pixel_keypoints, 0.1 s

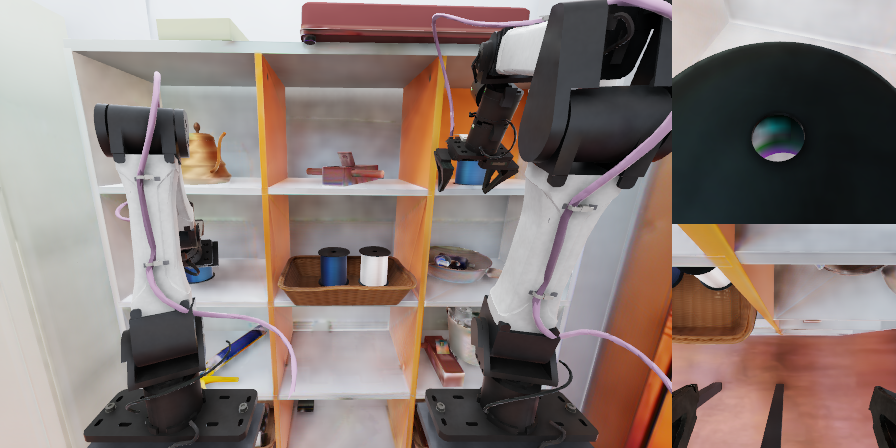R 268 -78 578, -4 74 67, 100 3 2, 90. L -391 102 769, -28 32 90, 95 -7 32, 76. Camera 676, 1 -97 -24

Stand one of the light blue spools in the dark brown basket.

L356542474374558468353561482
